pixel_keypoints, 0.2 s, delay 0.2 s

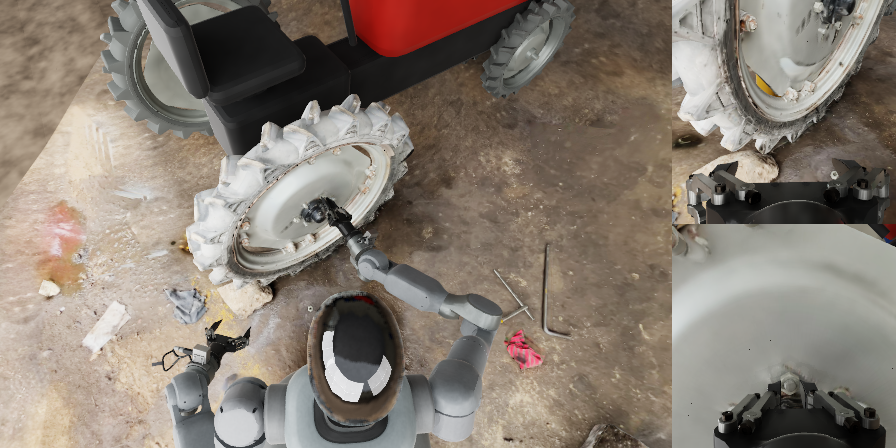R -39 -88 1402, -54 -74 40, 71 -14 69, 18. L -319 319 1280, 19 -35 91, 97 19 -13, 97. Camera 1645, 1 -51 -86

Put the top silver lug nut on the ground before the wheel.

R510507493490469498494468489
